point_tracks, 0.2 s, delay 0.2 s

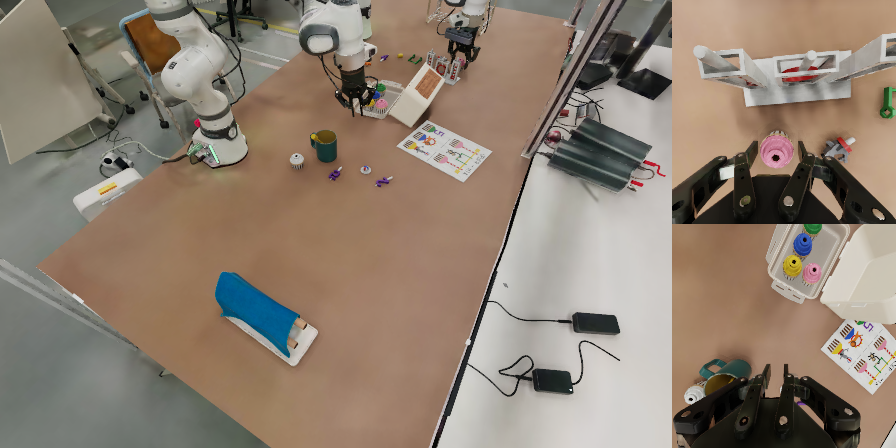R 75 -387 1157, 16 57 80, 99 -8 -15, 26. L 571 -740 1553, 3 59 81, -72 -55 42, 66. Camera 858, -3 -59 -81
0: (353.4, 80.2, 1.061)
1: (351.1, 112.9, 1.161)
2: (364.2, 111.2, 1.154)
10: (466.5, 37.8, 1.456)
11: (451.0, 61.4, 1.571)
12: (467.3, 67.8, 1.535)

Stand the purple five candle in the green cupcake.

0: (344.6, 95.7, 1.029)
1: (343.5, 124.6, 1.137)
2: (356.8, 124.9, 1.125)
10: (466.8, 37.7, 1.455)
11: (451.2, 61.4, 1.570)
12: (467.5, 67.8, 1.534)
